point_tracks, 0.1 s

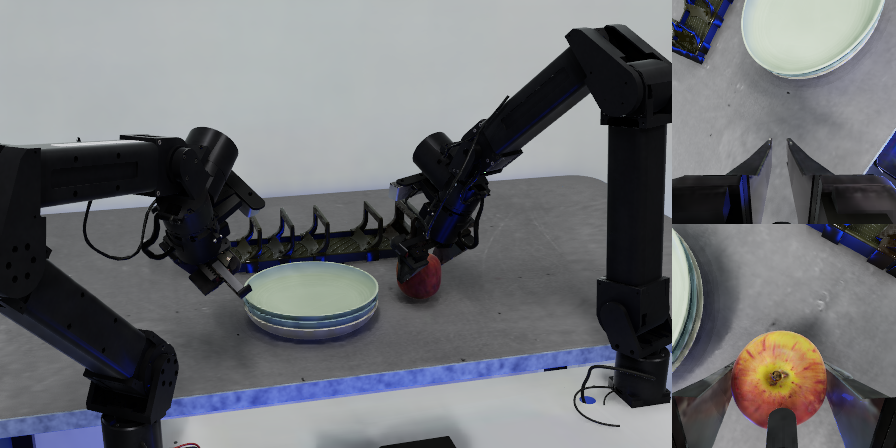R 127 72 1325, -33 72 62, 72 -23 65, 67. L -163 73 1097, 4 55 83, 67 61 -43, 12. Camera 558, 0 -94 -34
0: (450.5, 214.8, 1.251)
1: (399.5, 278.6, 1.296)
2: (436.7, 263.6, 1.353)
10: (192.2, 230.0, 0.997)
11: (216.3, 289.2, 1.090)
12: (201.0, 273.1, 1.104)

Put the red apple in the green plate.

0: (450.2, 194.8, 1.240)
1: (407.7, 256.0, 1.299)
2: (427.3, 248.5, 1.329)
10: (192.2, 229.8, 0.997)
11: (216.6, 289.4, 1.090)
12: (200.7, 272.6, 1.105)
